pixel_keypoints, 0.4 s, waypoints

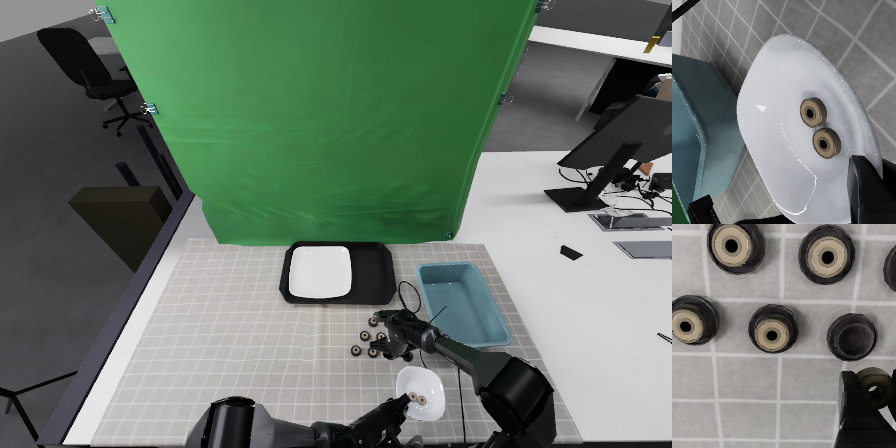R 170 386 831, 4 66 75, 100 -4 -1, 21. L 170 470 709, 64 17 75, -54 79 28, 3. Camera 923, -2 -69 -72

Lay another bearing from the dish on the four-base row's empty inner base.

R561671501552691503560690503 L541800500564776498568771501
